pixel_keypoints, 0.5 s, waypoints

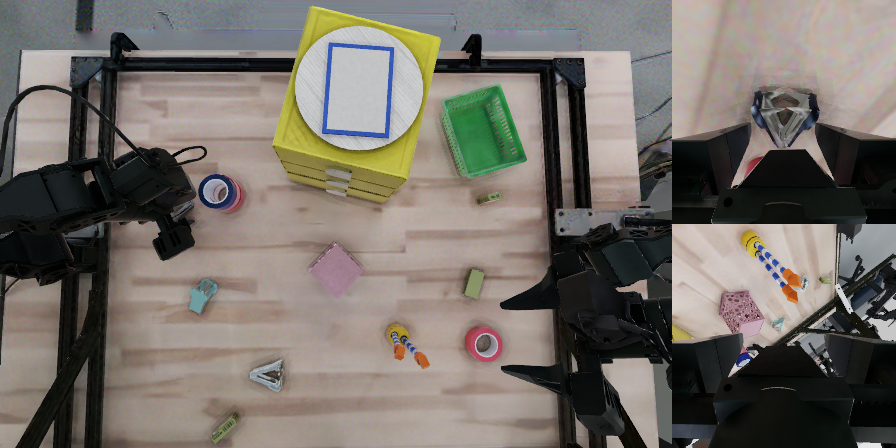R 214 137 445, -75 24 62, -26 75 -61, 78. L -289 -32 682, 18 -2 98, -46 -89 6, 61. Camera 699, 2 -8 -100

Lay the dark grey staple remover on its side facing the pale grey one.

R797658500673612503676730497 L302471506345468502349482508
